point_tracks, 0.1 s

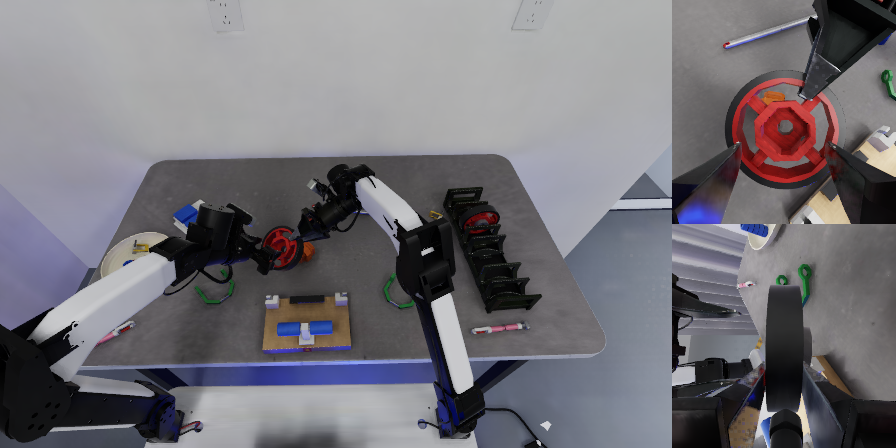R -96 36 815, -81 55 20, 40 26 88, 24. L -161 56 778, 48 2 88, 79 44 -44, 63. Camera 815, 0 -64 -76
0: (336.2, 211.1, 0.790)
1: (292.3, 236.5, 0.796)
2: (301.3, 240.3, 0.834)
10: (228.7, 250.5, 0.673)
11: (280.1, 256.1, 0.760)
12: (255.6, 239.6, 0.796)

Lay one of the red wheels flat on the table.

0: (336.0, 210.7, 0.788)
1: (294.0, 236.8, 0.801)
2: (298.0, 238.6, 0.819)
10: (232.6, 251.5, 0.683)
11: (283.5, 256.5, 0.769)
12: (258.8, 240.7, 0.807)
